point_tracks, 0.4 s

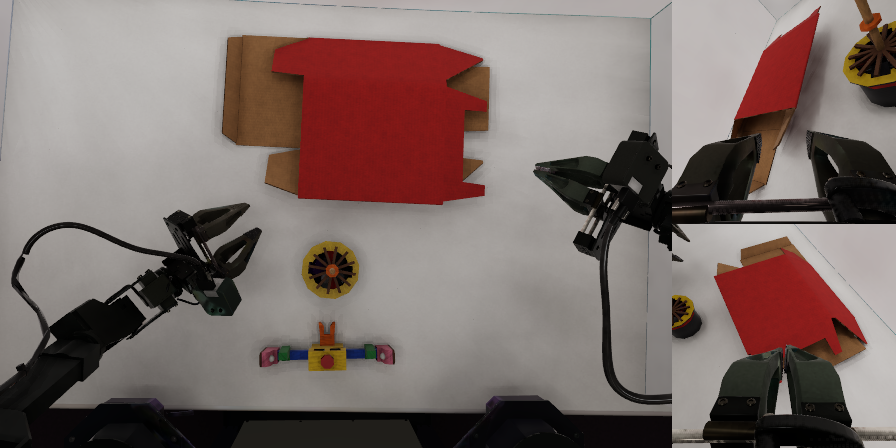R 269 -63 626, -67 -35 66, 49 -87 4, 0. L -132 -3 742, 67 -58 46, 21 75 63, 43. Camera 854, 1 -7 -100
0: (652.7, 204.5, 0.547)
1: (545.3, 180.8, 0.625)
2: (552.8, 167.0, 0.626)
10: (182.0, 271.6, 0.686)
11: (254.3, 237.3, 0.762)
12: (240.7, 205.4, 0.722)

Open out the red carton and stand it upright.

0: (649.8, 205.6, 0.553)
1: (543.4, 182.8, 0.631)
2: (550.8, 169.3, 0.632)
10: (192.9, 265.9, 0.691)
11: (254.4, 224.2, 0.772)
12: (245.3, 198.9, 0.733)
